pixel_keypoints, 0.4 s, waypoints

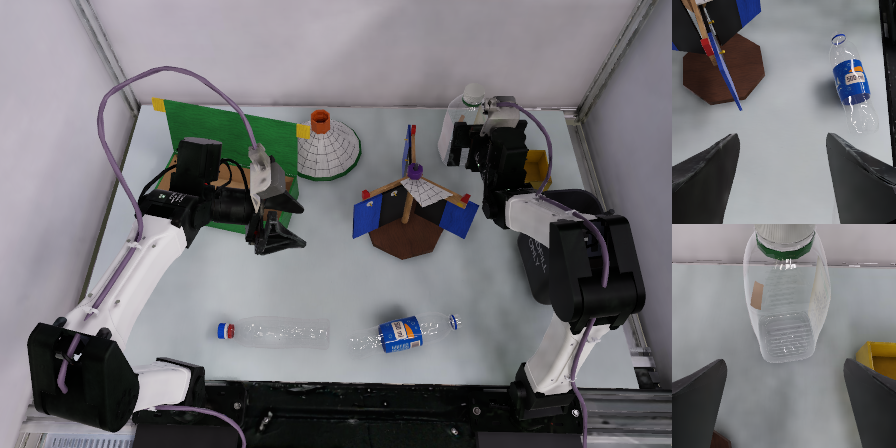R 295 -172 1062, -1 -69 73, 100 -2 0, 90. L -62 -2 854, 95 8 30, 9 85 -52, 62. Camera 983, -1 -51 -86

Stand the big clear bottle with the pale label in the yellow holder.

R652431499612379499667378499 L389501507461547488463480491
